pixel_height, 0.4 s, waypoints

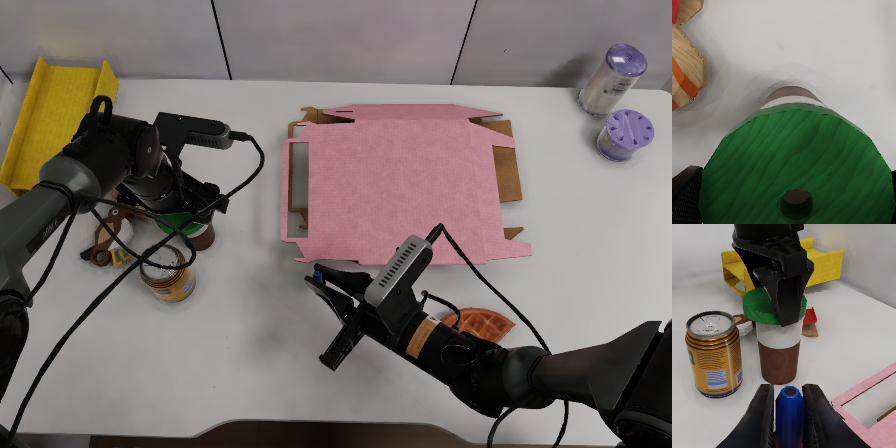R -14 684 229, -81 19 56, 57 -1 82, 11. L -209 744 354, 4 99 14, 97 0 -24, 77. Camera 863, 1 91 40, 100 -1 0

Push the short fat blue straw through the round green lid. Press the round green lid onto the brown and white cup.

R319278180500500500489 L182203121503500499489
